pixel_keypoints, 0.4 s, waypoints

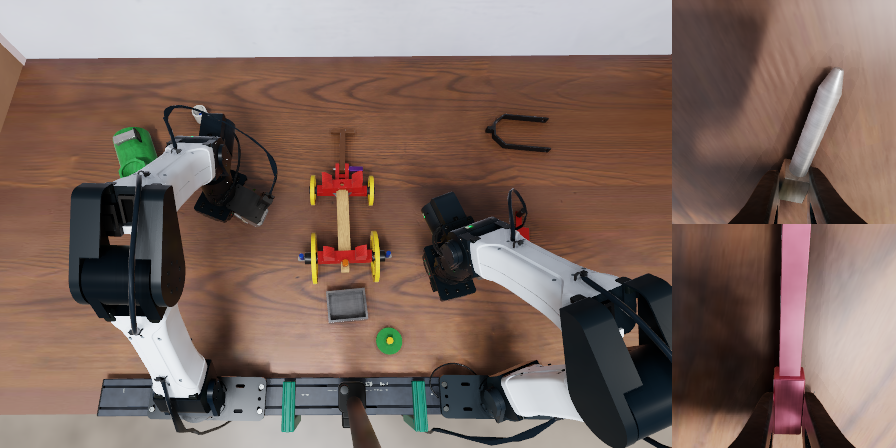R 205 111 787, 1 35 94, 24 91 -34, 11. L -232 -36 839, -12 29 95, -35 88 -31, 14. Camera 794, 0 -34 -94

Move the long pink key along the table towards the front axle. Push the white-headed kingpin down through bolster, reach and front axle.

R623547473603565475608578480 L380432472390473478392461473
